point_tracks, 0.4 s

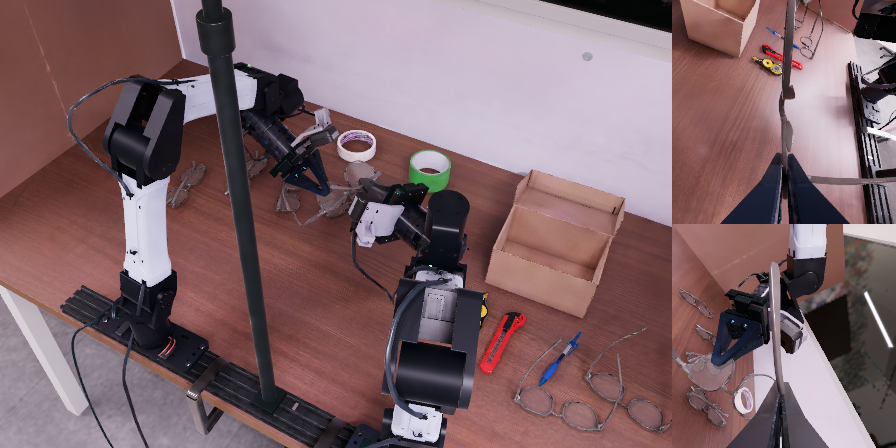R 49 -64 1079, -64 -59 48, 36 -79 -49, 3. L -21 -62 1199, 70 71 6, -30 37 -88, 4. Camera 1021, 0 -70 -72
0: (419.1, 228.6, 1.021)
1: (363.8, 189.8, 1.085)
2: (369.3, 178.2, 1.073)
10: (277.0, 140.6, 1.192)
11: (322.1, 191.2, 1.189)
12: (326.3, 186.9, 1.209)

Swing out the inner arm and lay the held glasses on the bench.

0: (419.2, 229.8, 1.020)
1: (363.3, 191.3, 1.083)
2: (368.2, 180.9, 1.074)
10: (279.1, 141.9, 1.194)
11: (323.5, 193.0, 1.194)
12: (327.3, 189.1, 1.211)
